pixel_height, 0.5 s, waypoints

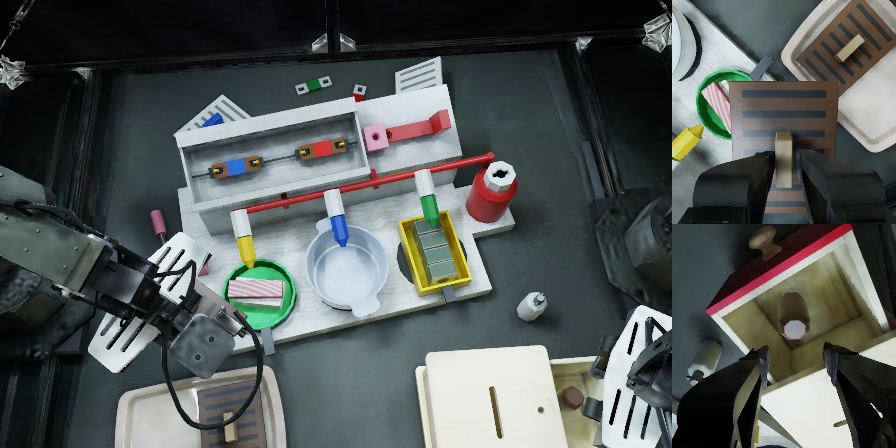R 283 676 97, 0 100 1, -44 1 -90, 36. L -195 650 182, 14 99 5, -57 12 -81, 12. Camera 805, -2 91 42, 100 2 0

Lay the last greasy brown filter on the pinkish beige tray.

R593391129500500500499 L154419088490570506488
